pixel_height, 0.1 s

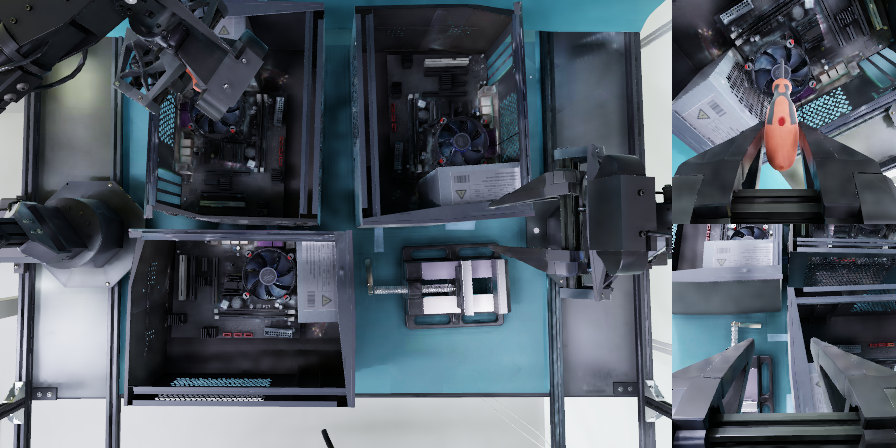R 199 473 20, -71 70 -1, -1 1 100, 42. L -180 545 223, 0 100 0, -55 0 -83, 22. Camera 830, 2 100 5, 100 -2 0

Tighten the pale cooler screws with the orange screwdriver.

R504226357500500500501 L192073287499454500478
